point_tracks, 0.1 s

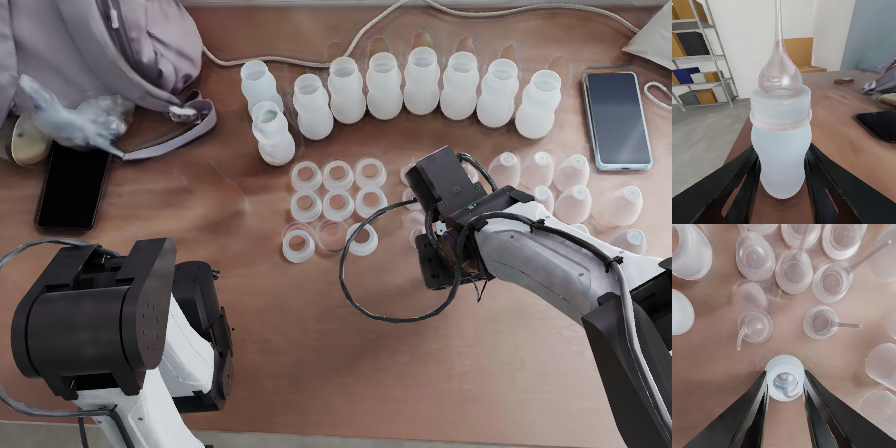R 153 50 863, 5 18 98, 98 -22 -1, 37. L -321 142 829, -97 0 22, 10 -89 45, 45. Camera 839, -10 -41 -91
0: (467.5, 249.4, 0.745)
1: (432.8, 267.6, 0.864)
2: (476.0, 258.1, 0.863)
10: (166.8, 341.8, 0.802)
11: (85.3, 313.4, 0.843)
12: (70.9, 363.7, 0.814)

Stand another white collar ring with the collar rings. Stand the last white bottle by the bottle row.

0: (465.4, 234.3, 0.725)
1: (444.4, 251.7, 0.843)
2: (459.8, 248.3, 0.842)
10: (147.2, 322.3, 0.774)
11: (74.9, 297.8, 0.828)
12: (66.8, 312.1, 0.819)
